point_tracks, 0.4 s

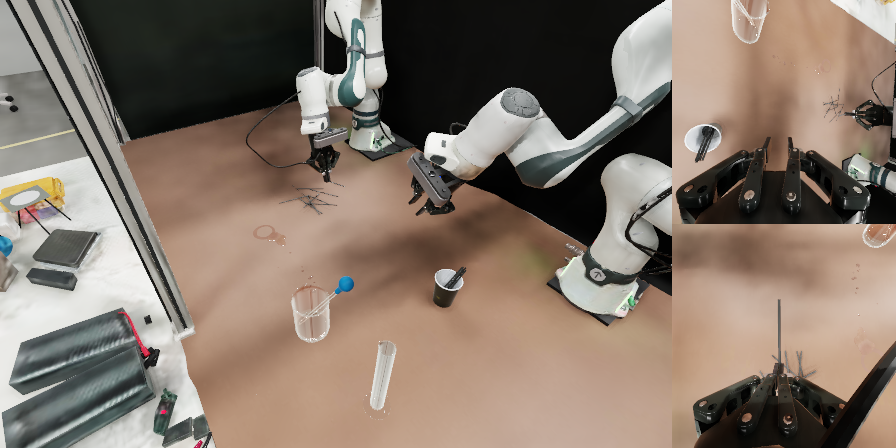R -32 -162 1219, 15 88 45, -83 36 -42, 3. L 207 -46 884, -32 47 82, -48 -83 28, 30. Camera 789, 0 -76 -65
0: (320.9, 144.5, 1.165)
1: (329.5, 177.1, 1.224)
2: (324.0, 179.1, 1.214)
10: (444.6, 179.1, 0.785)
11: (412.0, 198.1, 0.891)
12: (422.7, 214.1, 0.876)

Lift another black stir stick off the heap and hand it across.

0: (328.1, 146.3, 1.132)
1: (337.6, 180.3, 1.183)
2: (332.6, 182.1, 1.174)
10: (433.5, 174.4, 0.797)
11: (401.6, 189.7, 0.904)
12: (410.9, 205.9, 0.894)
